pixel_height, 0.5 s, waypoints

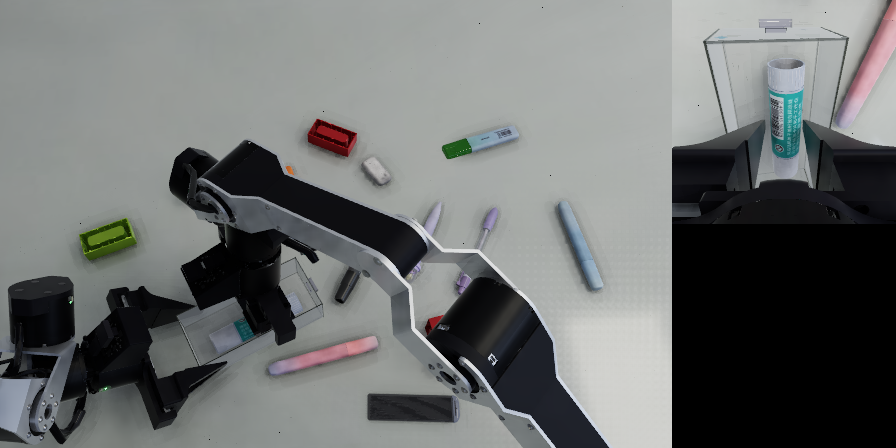R -97 698 260, -9 97 -22, 48 -15 -86, 34. L -154 695 235, 75 52 40, -47 0 89, 72. Camera 719, 0 87 49, 100 0 0

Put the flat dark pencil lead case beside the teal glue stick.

R270312084500505496497 L205339024500500500491
